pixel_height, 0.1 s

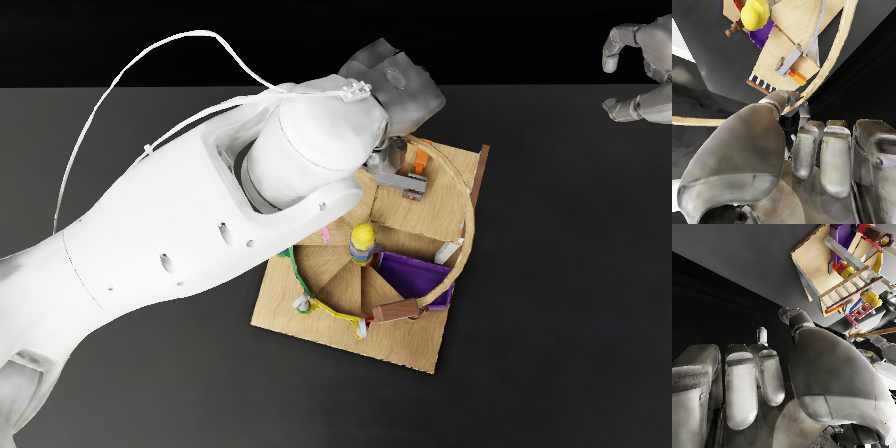R 308 780 317, -26 97 2, -8 0 -100, 33, tips -51 -73 197, -47 -114 197, -26 -77 96, -8 -80 90, 10 -86 79. L 74 748 246, 9 100 1, 39 -4 92, 6, tips -42 88 188, -41 100 188, -25 79 99, -6 81 93, 14 87 84. Camera 1030, 0 98 20, 100 0 0

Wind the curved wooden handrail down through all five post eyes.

R614086250500500500502t500500500i500500500r500500500l500500500 L404137281500496500494t500499500i500500500m500500500
